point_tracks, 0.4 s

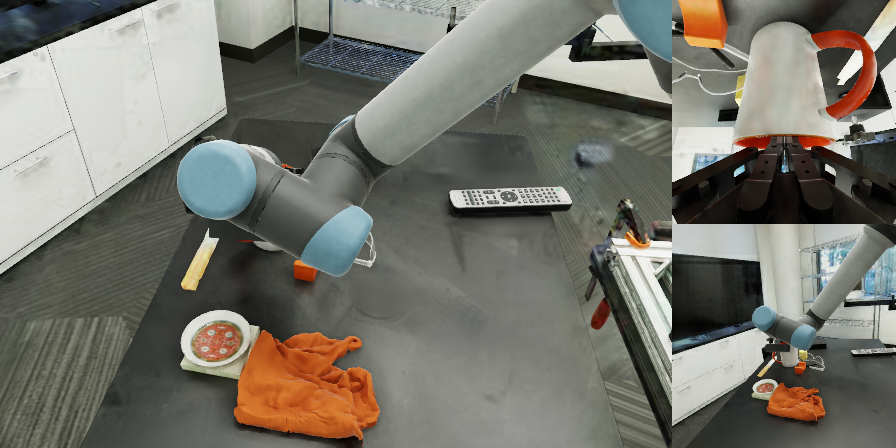R -95 -74 806, 7 -11 99, -100 -7 7, 1. Camera 577, 1 -76 -65
0: (254.1, 176.2, 0.687)
1: (279.2, 175.0, 0.805)
2: (265.2, 174.1, 0.806)

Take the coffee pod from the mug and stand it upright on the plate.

0: (254.5, 168.7, 0.682)
1: (278.6, 176.3, 0.802)
2: (265.3, 175.4, 0.803)
